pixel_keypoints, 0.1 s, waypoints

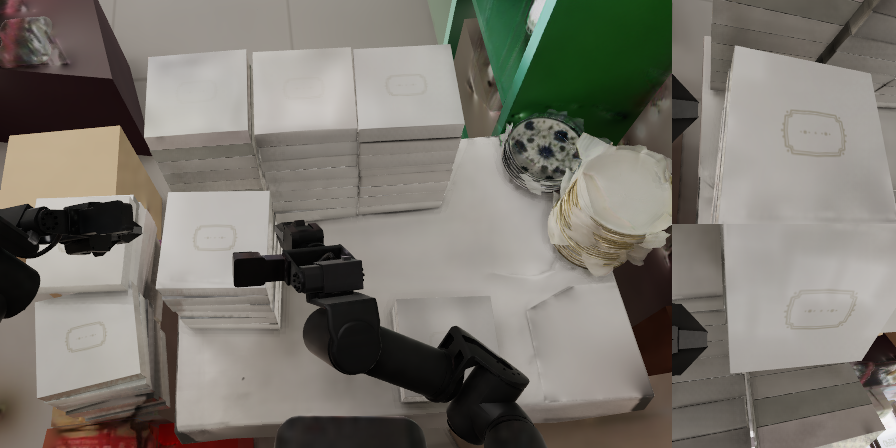R -91 12 1032, -38 -31 87, 5 -95 -32, 0. L -360 12 1027, 39 5 92, 11 99 -10, 0. Camera 1232, -1 -44 -90

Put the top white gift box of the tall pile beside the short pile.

R471551523449523521449507521 L253513526305527523304506523
